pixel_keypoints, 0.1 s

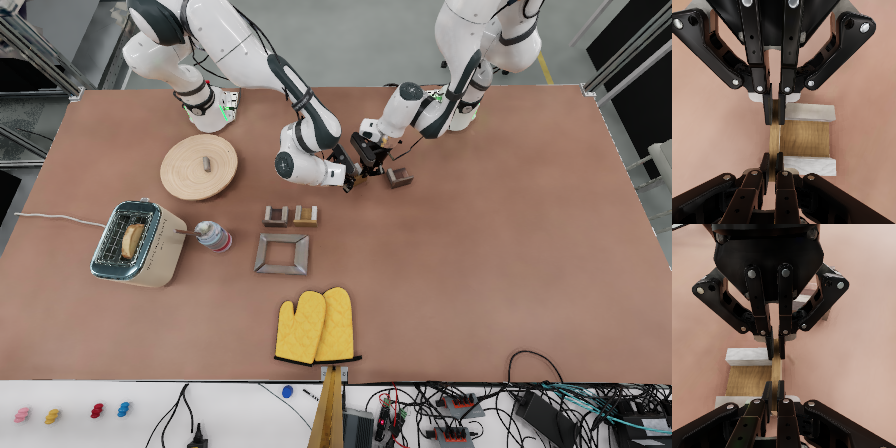R 59 -167 994, 57 -2 82, 48 82 -31, 9. L 108 -190 1006, -28 48 83, -48 -82 31, 10. Camera 931, -1 -35 -94

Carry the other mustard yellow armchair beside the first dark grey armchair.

R497420464515424466517429469 L543382463528415465530421469
